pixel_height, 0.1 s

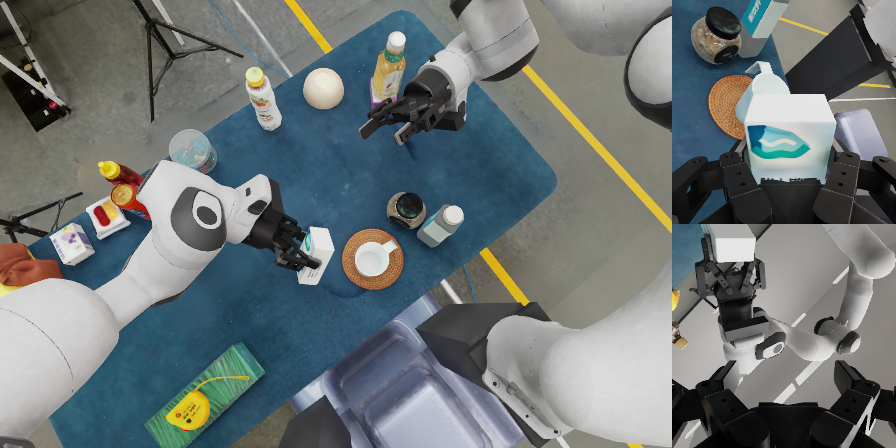R 78 624 292, -69 -15 -71, 58 -69 -43, 85. L -51 773 110, 73 64 -25, 23 -57 -79, 60. Camera 985, 0 98 21, 100 0 0

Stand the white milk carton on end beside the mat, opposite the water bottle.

R380136361500500500500 L317270188519509483461
